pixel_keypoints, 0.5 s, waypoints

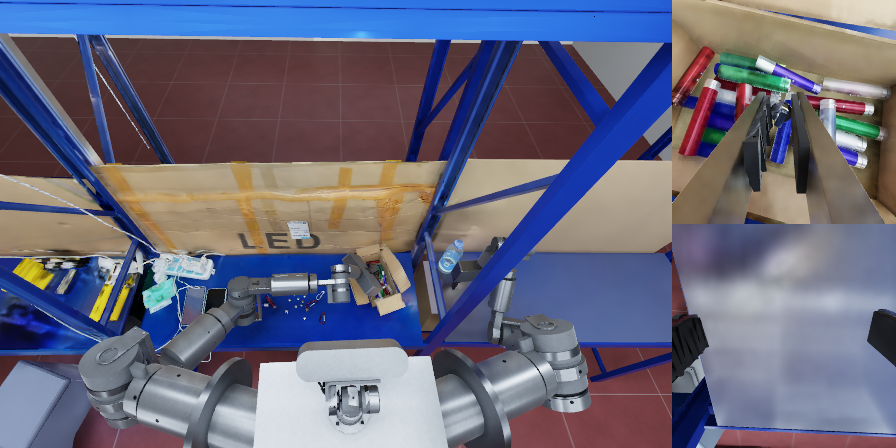R 517 244 1331, -3 59 81, 100 -4 6, 96. L 160 215 1355, 50 22 84, 51 71 -49, 11. Camera 1299, 1 -57 -82

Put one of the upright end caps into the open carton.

L527578511541588508536576512
